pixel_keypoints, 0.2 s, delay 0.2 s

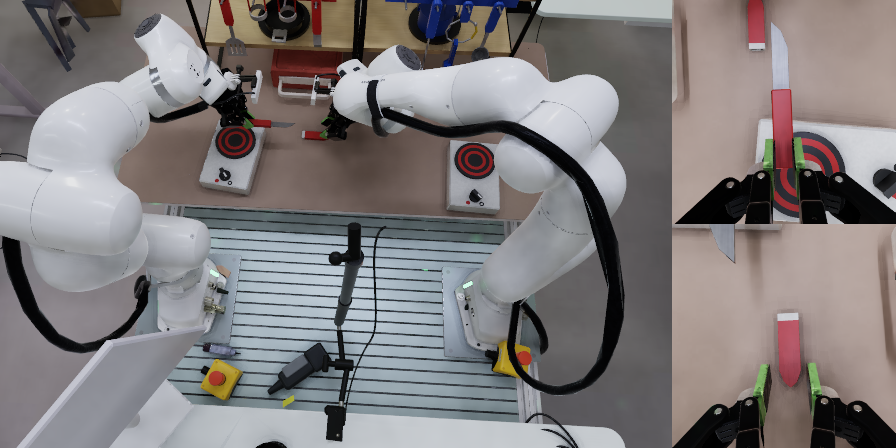R -29 -259 1266, -56 26 79, 7 -93 36, 36. L -227 -266 1196, 43 36 83, -7 93 -37, 18. Camera 1130, 1 -36 -93

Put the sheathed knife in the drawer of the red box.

R511334514485378512486349514 L383305500412351503414341497
